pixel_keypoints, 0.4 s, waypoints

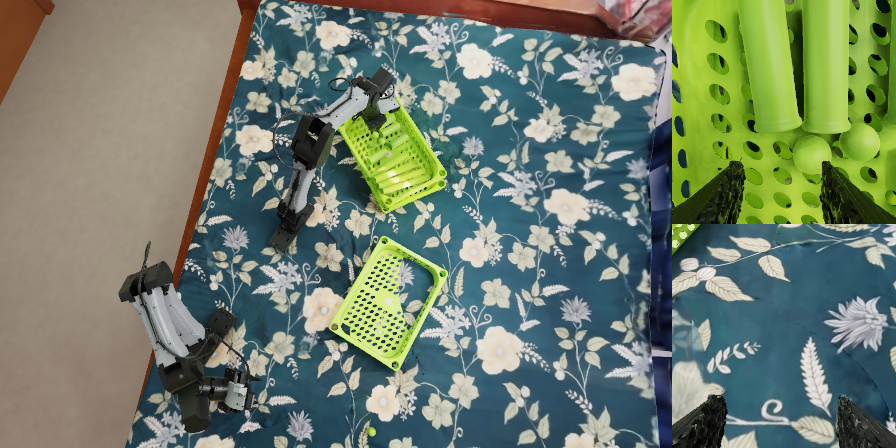R -224 466 1020, 76 30 58, -14 94 -30, 55. L 139 -358 1301, 25 15 96, 47 85 -25, 40. Camera 1265, 0 -29 -96

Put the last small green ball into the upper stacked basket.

R380745500423725501418772499 L531310441542348445531325448
